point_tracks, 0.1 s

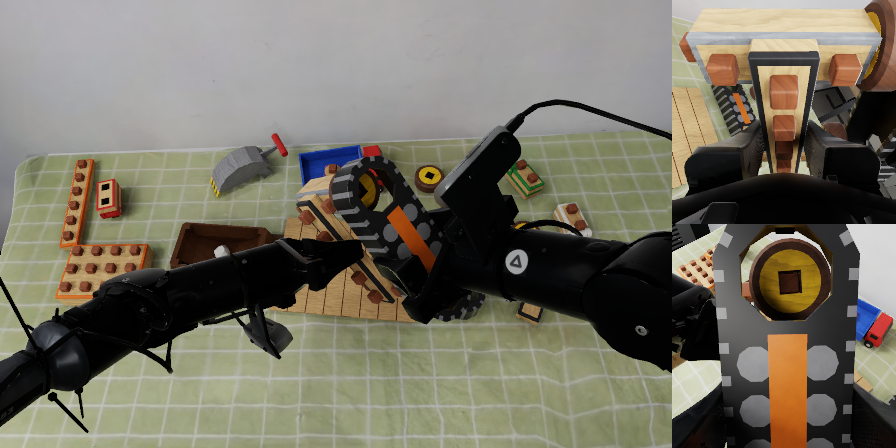R 72 19 487, -56 -10 82, 66 -65 38, 63. L 9 31 559, 86 -22 46, 47 -1 -88, 31. Camera 711, -5 -54 -84
0: (511.6, 263.0, 0.389)
1: (381.9, 272.0, 0.471)
2: (432.5, 216.7, 0.503)
10: (244.5, 280.2, 0.504)
11: (355.3, 252.3, 0.537)
12: (333.6, 250.6, 0.582)

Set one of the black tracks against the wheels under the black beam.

0: (510.9, 260.2, 0.389)
1: (386.0, 264.3, 0.475)
2: (428.9, 218.2, 0.501)
10: (244.5, 280.1, 0.504)
11: (352.2, 252.0, 0.543)
12: (336.3, 250.8, 0.576)
